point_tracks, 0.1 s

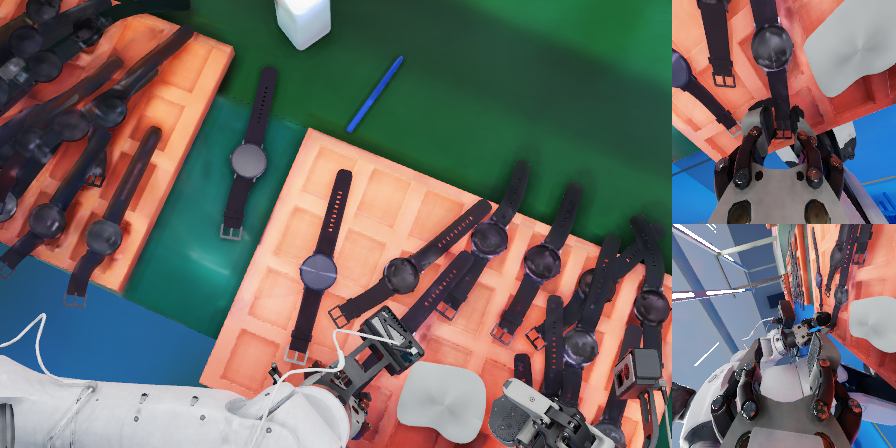R 176 179 983, -78 -57 26, 0 41 91, 65. L 18 194 1118, 25 -5 97, 64 76 -13, 19. Camera 1181, 0 -19 -98
0: (604.7, 471.0, 0.952)
1: (512.8, 386.1, 0.945)
2: (499.5, 406.5, 1.022)
10: (324.1, 413.8, 1.002)
11: (361.6, 401.7, 1.116)
12: (340.6, 376.1, 1.121)

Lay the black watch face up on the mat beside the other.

0: (597.0, 465.2, 0.955)
1: (506.4, 380.1, 0.945)
2: (493.4, 399.2, 1.025)
10: (310.9, 399.8, 0.982)
11: (357.5, 389.9, 1.091)
12: (343.5, 373.5, 1.097)
